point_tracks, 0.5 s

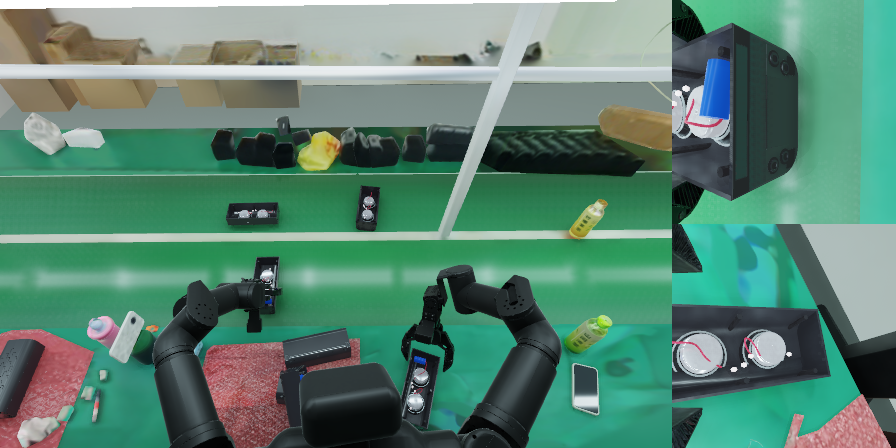R 274 454 1130, -3 97 26, -90 -14 41, 108. L -267 255 1367, 0 14 99, -100 2 0, 93. Camera 1244, -1 -64 -77
0: (426.9, 334.8, 1.099)
1: (444.2, 375.1, 1.103)
2: (403.3, 362.7, 1.156)
10: (258.9, 292.8, 1.248)
11: (250.7, 291.4, 1.367)
12: (280.4, 290.9, 1.367)

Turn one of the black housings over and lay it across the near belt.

0: (429.5, 336.6, 1.095)
1: (444.1, 376.9, 1.106)
2: (402.9, 363.8, 1.148)
10: (258.9, 292.9, 1.248)
11: (248.7, 291.5, 1.367)
12: (282.4, 290.9, 1.367)
